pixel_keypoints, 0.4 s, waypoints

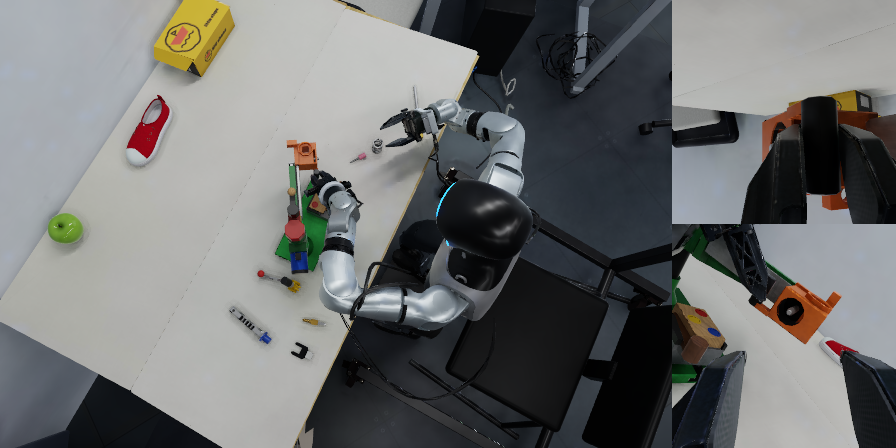R 124 -213 1096, -87 43 -24, -34 -88 -34, 41. L -46 -117 1092, -39 -51 76, -88 44 -15, 15. Camera 1159, 0 -24 -97

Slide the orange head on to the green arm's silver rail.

R591342500554389501547350499 L501461498480427499488421497
